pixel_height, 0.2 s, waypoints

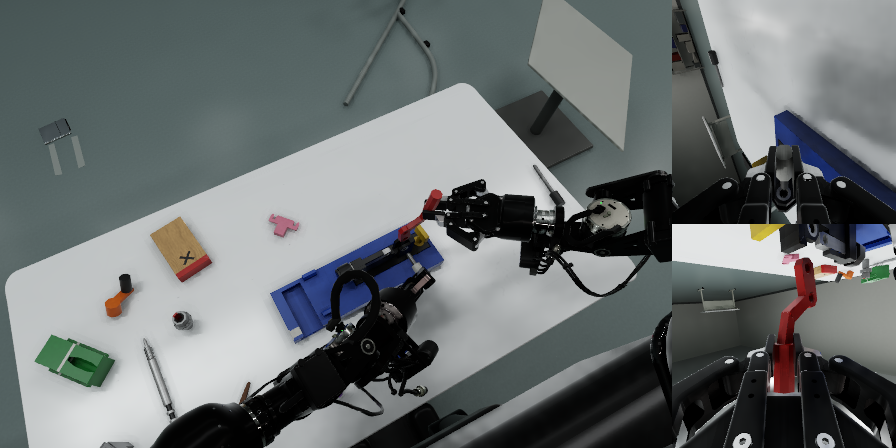R 165 684 368, -94 25 24, -27 -9 -96, 19. L 157 787 284, 50 56 66, -53 80 -28, 16. Camera 847, 0 89 45, 100 0 0

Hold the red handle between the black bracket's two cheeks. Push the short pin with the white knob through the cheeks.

R429212157500498499481 L421276060500500500484
